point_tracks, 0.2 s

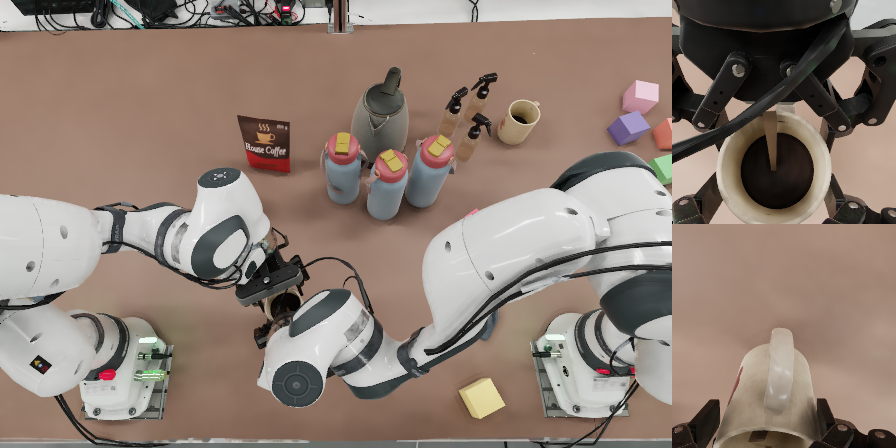R -105 195 910, -14 -6 99, -92 39 -11, 79. L -118 166 917, 20 69 70, -92 38 -12, 79. Camera 1036, -2 -36 -93
0: (289.7, 331.5, 0.792)
1: (308.9, 304.8, 0.916)
2: (266.3, 323.6, 0.905)
10: (264.4, 266.1, 0.834)
11: (260.5, 309.5, 0.911)
12: (302.9, 291.0, 0.923)

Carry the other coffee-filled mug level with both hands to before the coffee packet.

0: (284.7, 306.3, 0.794)
1: (295.6, 287.8, 0.917)
2: (270.3, 298.4, 0.909)
10: (263.1, 246.1, 0.836)
11: (267.4, 287.9, 0.915)
12: (293.0, 277.3, 0.922)
